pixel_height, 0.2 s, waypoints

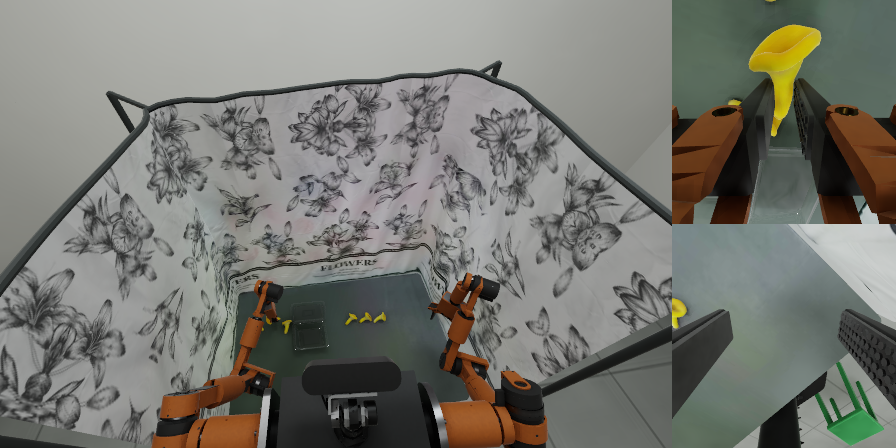R 396 1127 475, -1 100 -2, 74 0 -68, 73. L -314 1280 577, 0 100 6, -29 -6 96, 14. Camera 1347, -2 74 67, 100 2 0

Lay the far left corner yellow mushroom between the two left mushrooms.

R441324220 L275320043501474499496
